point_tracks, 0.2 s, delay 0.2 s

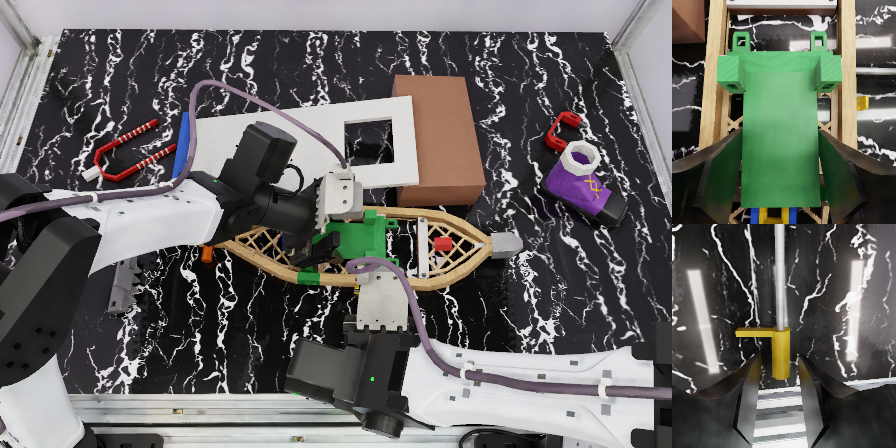R 56 196 688, 8 -7 99, 100 0 -8, 29. L 3 22 754, 82 26 51, -2 91 -42, 58. Camera 724, 1 -45 -89
0: (376.5, 401.8, 0.569)
1: (358.8, 364.7, 0.690)
2: (394.5, 365.5, 0.686)
10: (267.3, 217.4, 0.693)
11: (337.1, 262.5, 0.737)
12: (338.3, 215.3, 0.770)

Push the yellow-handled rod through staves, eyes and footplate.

0: (377.4, 399.2, 0.573)
1: (359.3, 361.7, 0.694)
2: (395.2, 362.8, 0.690)
10: (267.2, 217.5, 0.693)
11: (337.1, 258.4, 0.740)
12: (338.1, 219.2, 0.768)
